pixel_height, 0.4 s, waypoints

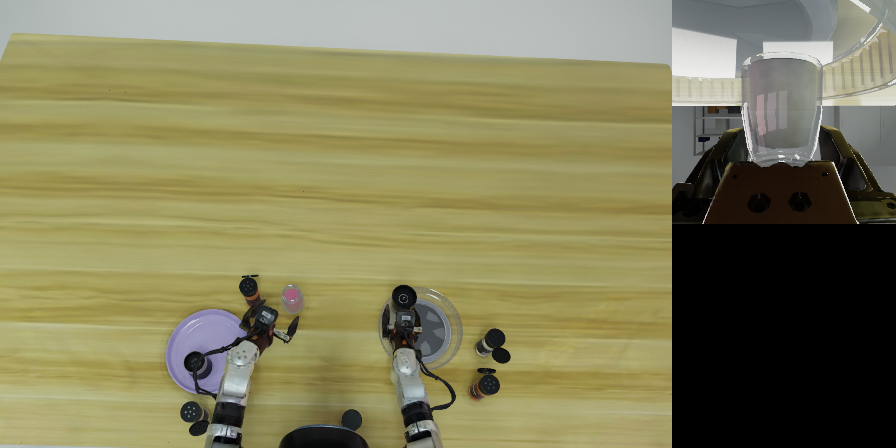R 169 1155 351, 3 40 92, -100 0 4, 50. L -106 1129 335, 39 48 78, -90 1 44, 78. Camera 1218, 2 90 44, 100 -2 0

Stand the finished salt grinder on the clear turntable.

R401308064501501500457 L280312089500499501501
